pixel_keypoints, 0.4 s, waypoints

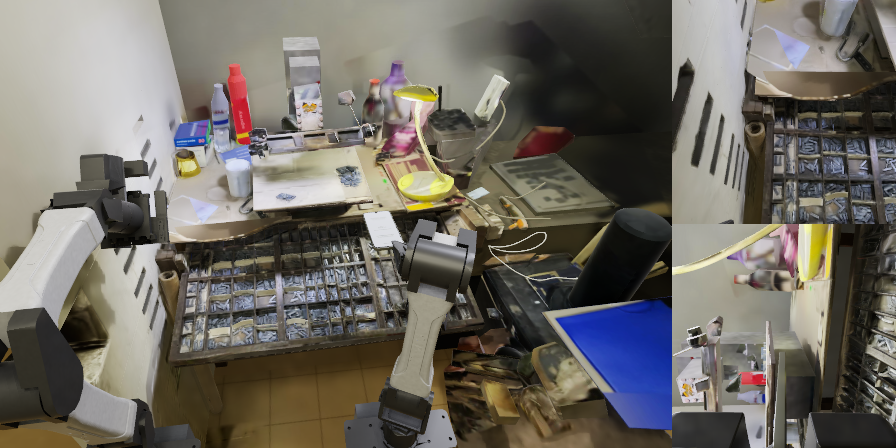R 143 52 987, -10 -55 83, 4 83 56, 7. L -385 38 827, -9 6 99, 99 -10 10, 73. Camera 776, 0 -78 -63

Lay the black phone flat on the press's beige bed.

R555548478536494471535503469 L288526500337524500290531500
